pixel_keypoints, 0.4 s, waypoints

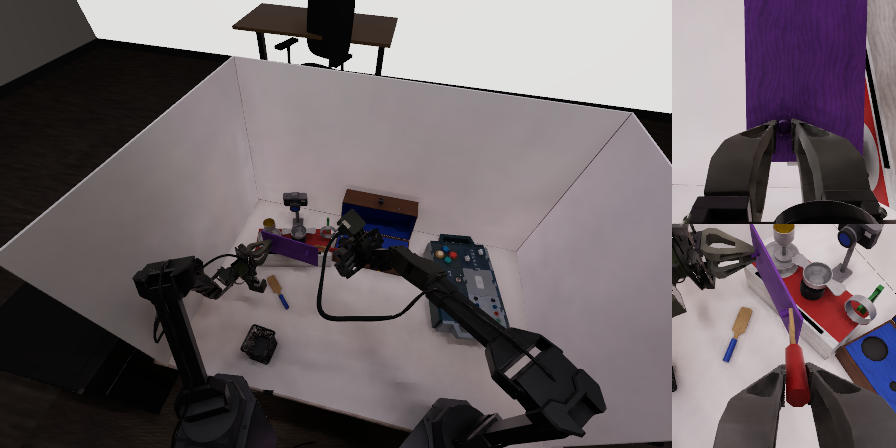R 8 75 805, -57 3 82, 67 -57 48, 13. L -224 67 973, 63 -58 52, -6 63 78, 12. Camera 987, 3 -63 -78

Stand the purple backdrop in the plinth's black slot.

R531543500501544504505537496 L405561507434529500433523509
